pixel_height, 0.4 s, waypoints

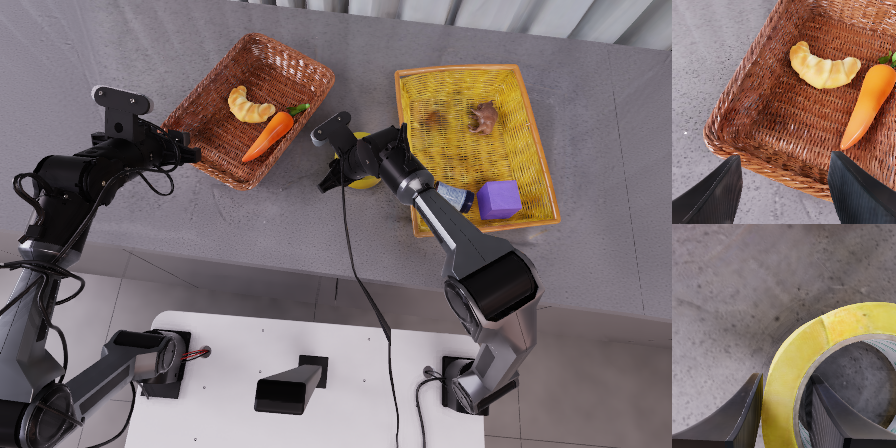R 24 733 365, -24 92 30, 78 0 63, 24. L -270 580 348, 12 71 69, 98 1 -17, 49. Camera 771, 1 95 32, 100 -1 0

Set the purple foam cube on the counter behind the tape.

R343171030500499499512 L169136191501499500501
